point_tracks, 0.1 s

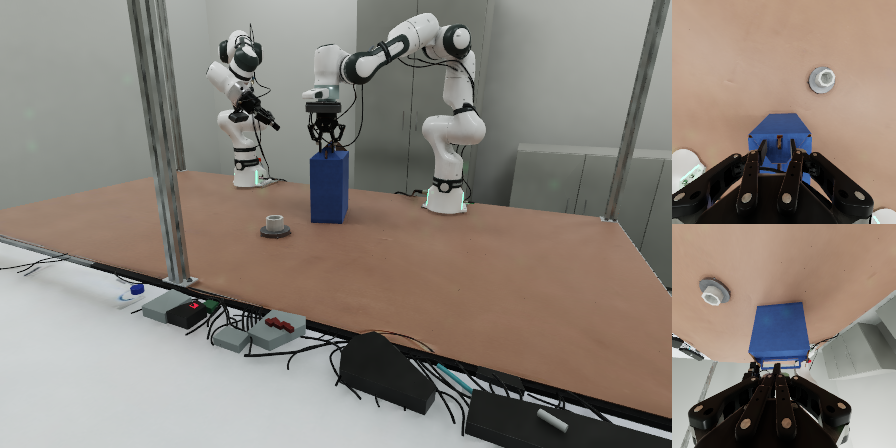R -239 -390 1573, 75 66 4, 22 -31 92, 0. L -35 -275 1446, -1 95 31, -99 -4 11, 42. Camera 487, 0 -95 -32
0: (254.3, 107.1, 1.568)
1: (275.8, 127.4, 1.564)
2: (277.7, 127.0, 1.583)
10: (326.6, 116.1, 1.409)
11: (318.3, 149.5, 1.449)
12: (334.9, 149.9, 1.442)

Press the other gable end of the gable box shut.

0: (254.3, 107.1, 1.568)
1: (275.8, 127.5, 1.564)
2: (277.7, 127.0, 1.583)
10: (325.5, 113.3, 1.385)
11: (317.2, 147.4, 1.426)
12: (334.1, 147.7, 1.419)
